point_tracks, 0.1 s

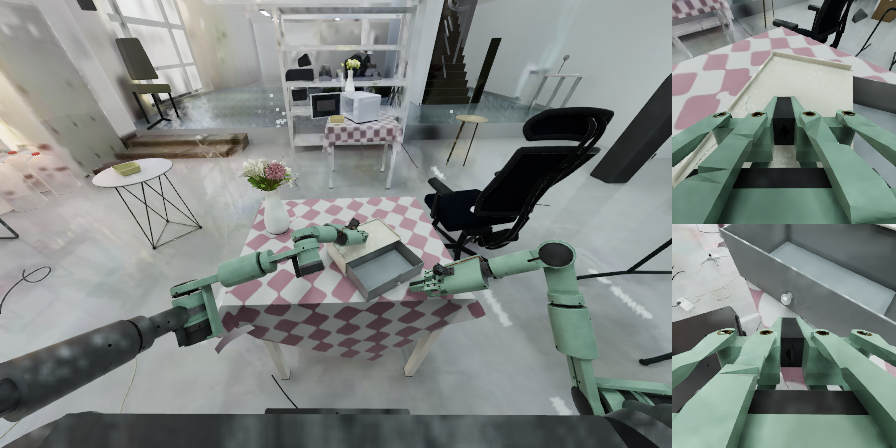R 247 194 667, -66 39 65, 37 -58 73, 0. L 101 38 790, 54 4 84, 76 40 -51, 0. Camera 615, -1 -78 -63
0: (454.3, 277.3, 0.589)
1: (414.9, 288.8, 0.659)
2: (415.6, 283.7, 0.674)
10: (346.9, 234.5, 0.690)
11: (365.5, 235.6, 0.785)
12: (361.0, 233.3, 0.795)

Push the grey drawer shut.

0: (448.4, 273.9, 0.603)
1: (410.4, 285.7, 0.673)
2: (411.1, 280.7, 0.687)
10: (346.3, 236.5, 0.691)
11: (364.7, 237.8, 0.787)
12: (360.2, 235.5, 0.798)
